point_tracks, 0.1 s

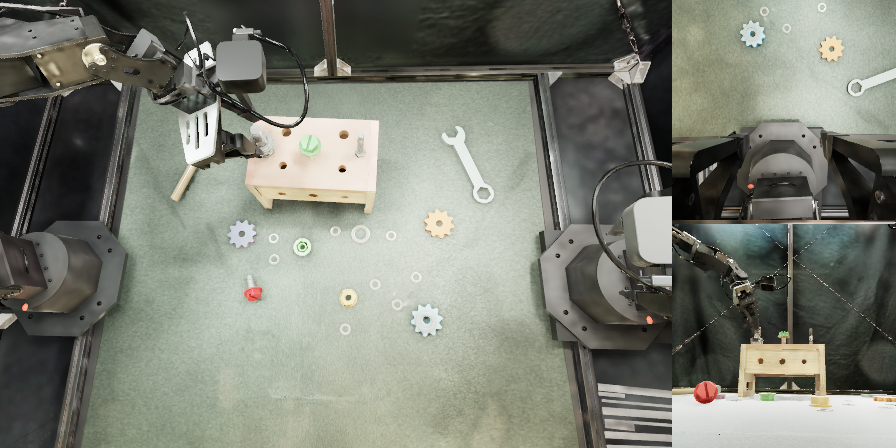R 308 41 374, -16 24 96, 2 -97 24, 58. L -119 -132 516, 52 15 84, -11 -96 24, 48. Camera 645, -5 -25 -97
0: (779.6, 241.3, 0.259)
1: (632.4, 299.8, 0.365)
2: (619.3, 227.1, 0.384)
10: (182.2, 97.2, 0.415)
11: (253.4, 113.7, 0.524)
12: (256.0, 155.4, 0.508)

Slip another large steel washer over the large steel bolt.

0: (780.0, 241.2, 0.259)
1: (632.5, 299.7, 0.365)
2: (619.3, 227.1, 0.384)
10: (177.4, 84.4, 0.372)
11: (255.9, 104.6, 0.481)
12: (259.2, 150.7, 0.465)
